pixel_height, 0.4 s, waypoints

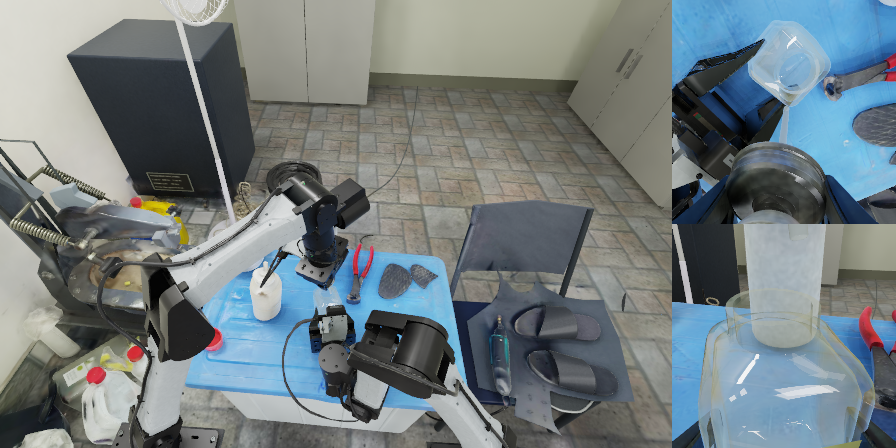R -4 747 421, -13 7 99, 99 -2 13, 57. L -7 588 408, 11 99 10, 45 -14 88, 40. Camera 791, 1 72 69, 100 -2 0

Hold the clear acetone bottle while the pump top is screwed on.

R332315044499505499460 L328278203500500500460
